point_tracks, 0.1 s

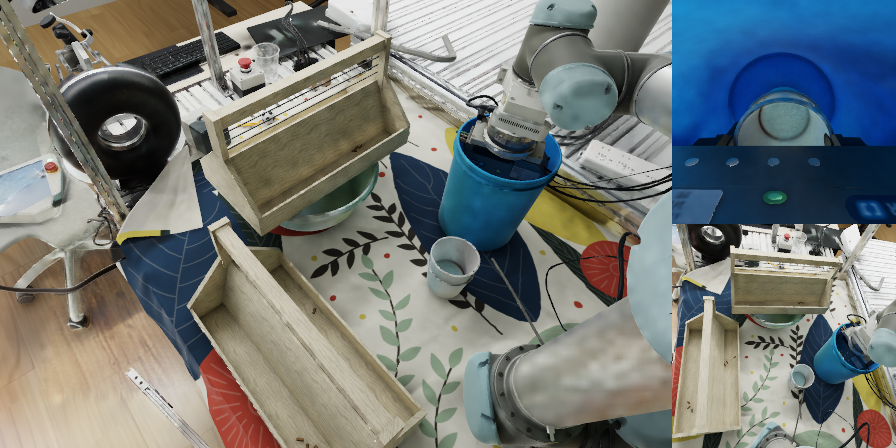R 298 -56 844, -2 61 79, -90 -35 25, 81. Camera 705, 1 -61 -79
0: (504.4, 151.0, 0.749)
1: (509.7, 204.3, 0.831)
2: (460.0, 187.6, 0.856)

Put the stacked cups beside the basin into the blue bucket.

0: (504.5, 149.9, 0.746)
1: (516.4, 205.7, 0.825)
2: (453.8, 184.7, 0.857)
